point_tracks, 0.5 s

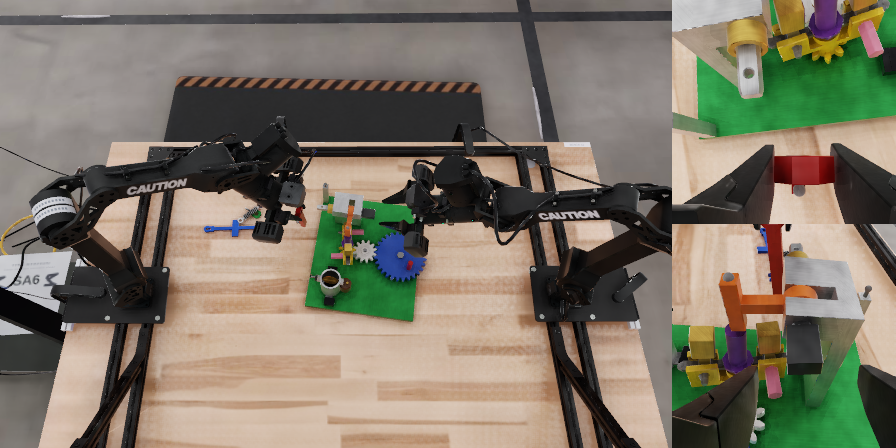R 106 -23 997, -83 4 55, 15 -94 31, 45. L -78 -25 1013, 53 35 77, -24 94 -25, 23. Camera 1042, -1 -42 -91
0: (443.1, 209.4, 0.931)
1: (385.4, 227.7, 0.987)
2: (389.2, 198.4, 1.007)
10: (261.1, 188.9, 0.921)
11: (295.9, 221.7, 1.008)
12: (301.3, 202.6, 1.019)

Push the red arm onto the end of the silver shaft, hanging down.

0: (443.0, 209.4, 0.931)
1: (385.3, 227.7, 0.987)
2: (389.1, 198.2, 1.007)
10: (276.3, 183.6, 0.935)
11: (310.5, 212.6, 1.024)
12: (312.5, 200.4, 1.033)
